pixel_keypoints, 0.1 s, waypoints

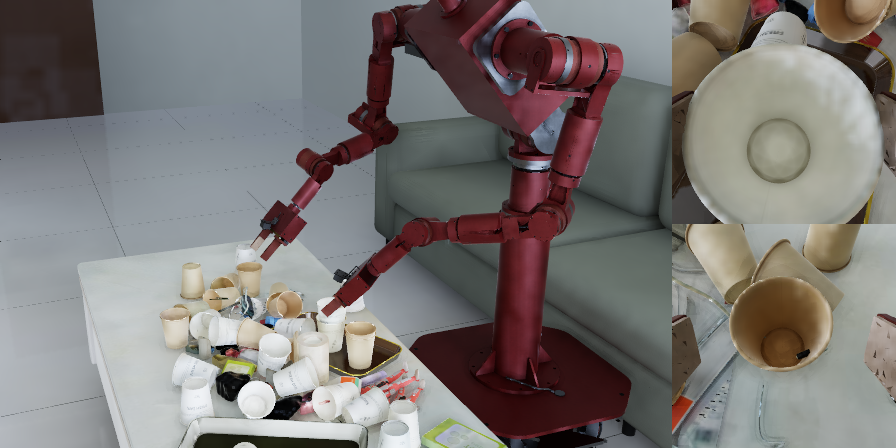R -210 74 2214, -62 78 -3, -43 -31 85, 74. L -6 190 1906, -64 60 47, 34 -33 88, 71. Camera 955, 0 -94 -34

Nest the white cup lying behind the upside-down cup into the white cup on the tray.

R452490501431548501420531501 L530579502503610500492632503
